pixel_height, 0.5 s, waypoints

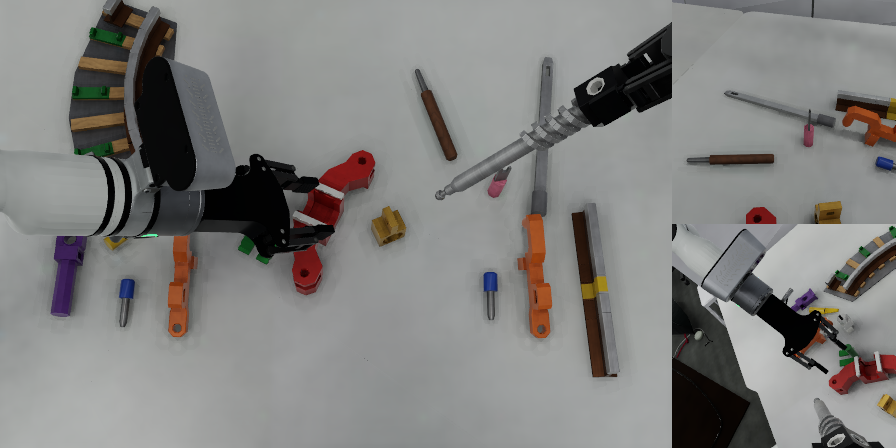R 187 449 265, -68 71 -19, 33 53 78, 30. L -24 656 264, 69 69 23, 29 3 -96, 42. Camera 790, 0 93 35, 100 0 0

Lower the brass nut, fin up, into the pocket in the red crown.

R615090341500500500470 L317230103497487501501
